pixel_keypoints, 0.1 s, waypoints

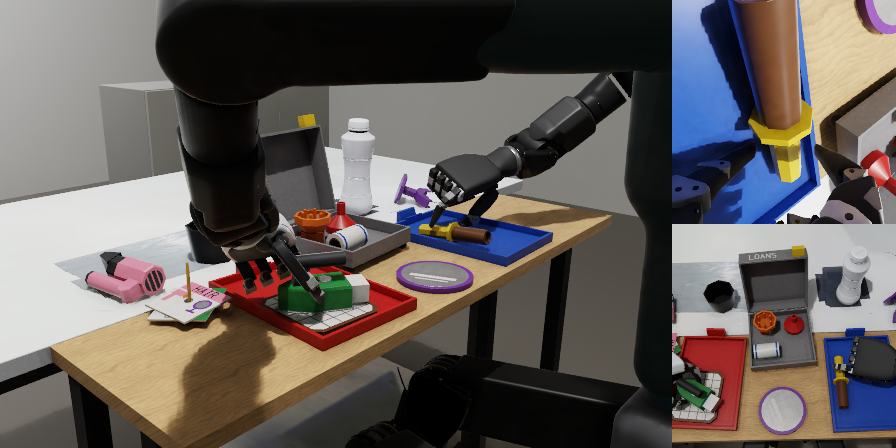R 178 10 1082, -56 82 12, -68 -38 -62, 40, tips 21 64 204, 17 124 203, 3 69 135, -20 76 137, -43 84 138. L -28 82 799, 60 69 40, -26 -31 92, 46, tips 5 80 186, 9 147 182, 20 97 133, 42 104 129, 65 111 125. Camera 349, 0 -96 -29

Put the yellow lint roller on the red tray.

R644421500608512489600505512t499508499i499490499l500500500 L416500501471581508485619492t500498500i500504500
